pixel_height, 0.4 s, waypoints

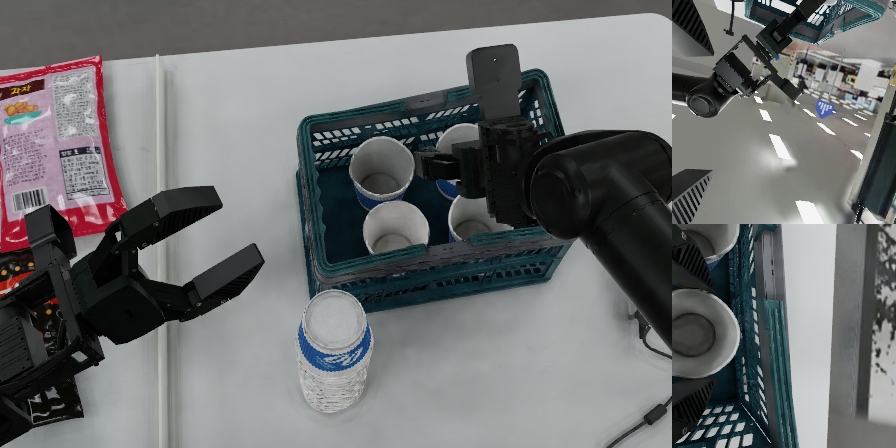R 156 1089 497, -9 85 52, 99 0 17, 78. L -75 852 322, 87 -17 46, -29 -94 20, 98. Camera 1170, 0 94 35, 100 0 0

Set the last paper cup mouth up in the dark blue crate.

R465151081500500500517 L256217319499500501499
